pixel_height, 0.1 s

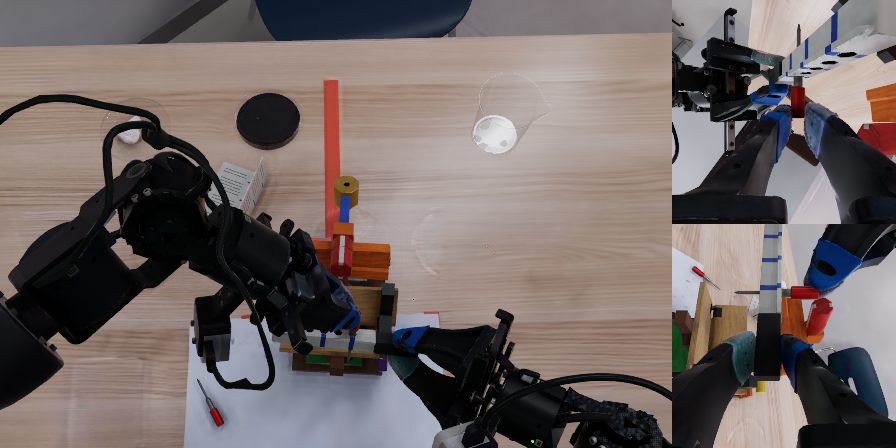R 55 629 105, -86 22 47, 12 -80 59, 15. L 12 600 128, 70 67 -24, -25 55 80, 8. Camera 814, 0 94 33, 100 0 0

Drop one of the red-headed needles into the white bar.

R397347185500500500485 L350314214500500500492
